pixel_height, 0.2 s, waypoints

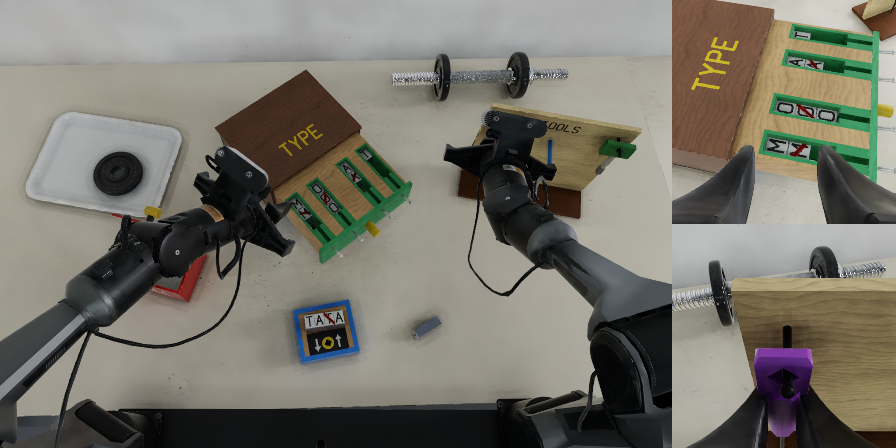R 263 702 436, 16 55 82, 98 1 -21, 15. L -88 663 312, 47 67 57, 77 0 -64, 36. Camera 865, 0 92 38, 100 -1 0

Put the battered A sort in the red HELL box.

R496149166501500499489 L273201203500500500499
